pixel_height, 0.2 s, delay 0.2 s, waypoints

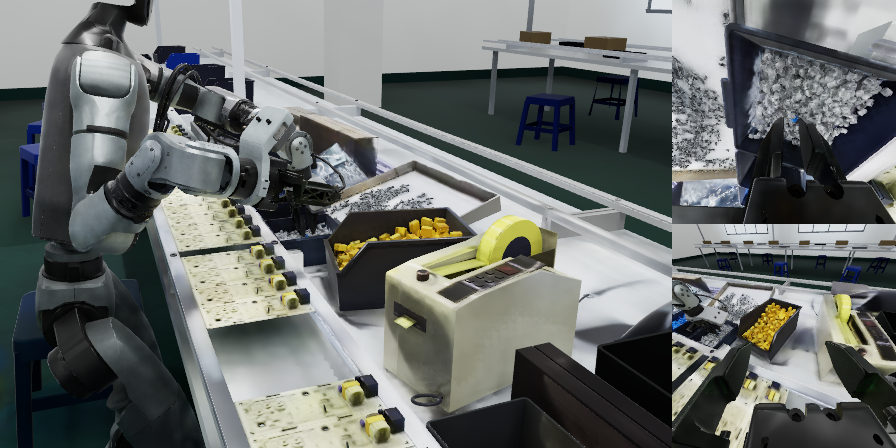R -33 234 814, 70 30 64, 67 4 -75, 82. L -55 419 1174, 12 99 8, -85 14 -51, 16. Camera 467, 0 33 95, 100 0 0

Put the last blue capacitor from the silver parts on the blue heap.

R311189234500500500500 L306233045500501500484
